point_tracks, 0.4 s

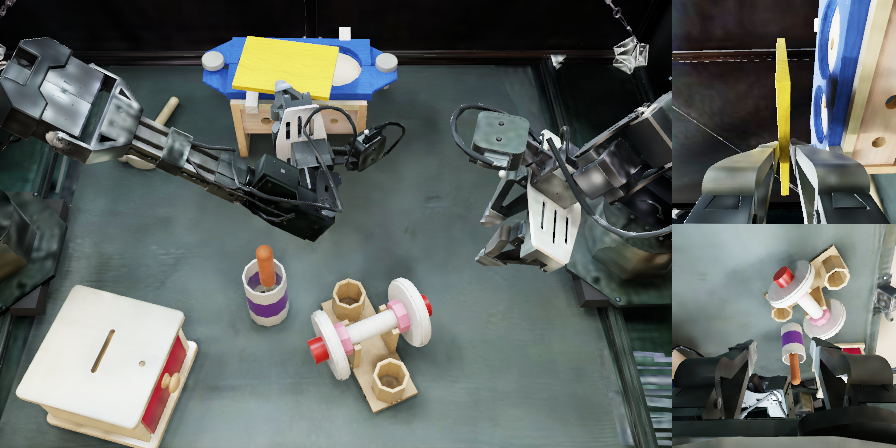R 167 16 720, -51 40 76, -26 77 -58, 44. L -75 -186 911, -20 -82 53, -4 55 83, 8. Camera 857, 2 -55 -84
0: (573.1, 190.3, 0.629)
1: (490.9, 215.9, 0.739)
2: (483.8, 261.6, 0.702)
10: (296.8, 156.3, 0.847)
11: (282.7, 97.4, 0.922)
12: (282.2, 83.0, 0.899)

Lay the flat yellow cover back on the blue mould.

0: (564.8, 204.5, 0.640)
1: (488.5, 224.6, 0.753)
2: (480.7, 271.9, 0.718)
10: (322.7, 155.3, 0.877)
11: (297.7, 98.2, 0.947)
12: (297.3, 88.2, 0.931)
